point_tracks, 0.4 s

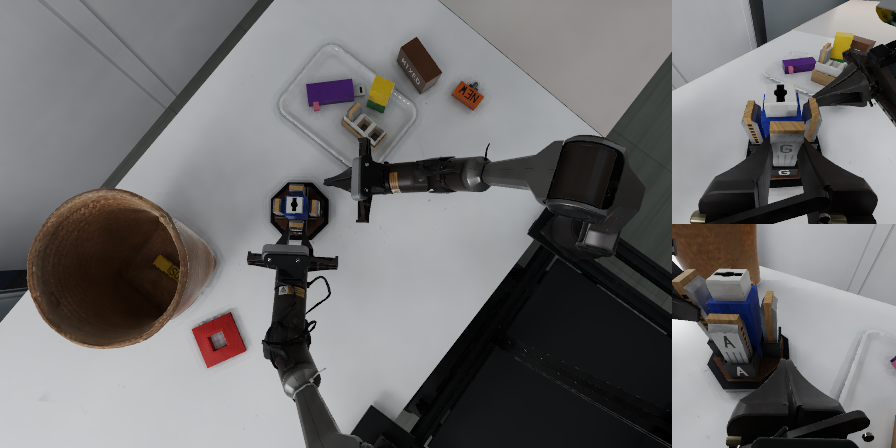R -8 -84 878, -88 1 47, 3 -100 7, 0. L -76 9 838, 2 -84 54, 100 6 5, 26. Camera 938, 0 -7 -100
0: (387.7, 178.8, 0.822)
1: (331.8, 187.2, 0.877)
2: (332.0, 177.4, 0.879)
10: (291.5, 285.8, 0.773)
11: (308.3, 229.5, 0.839)
12: (284.5, 228.0, 0.837)

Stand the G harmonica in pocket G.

0: (387.7, 178.8, 0.822)
1: (331.7, 187.2, 0.877)
2: (332.0, 177.4, 0.879)
10: (288.5, 284.9, 0.781)
11: (300.5, 229.5, 0.848)
12: (290.2, 228.9, 0.848)
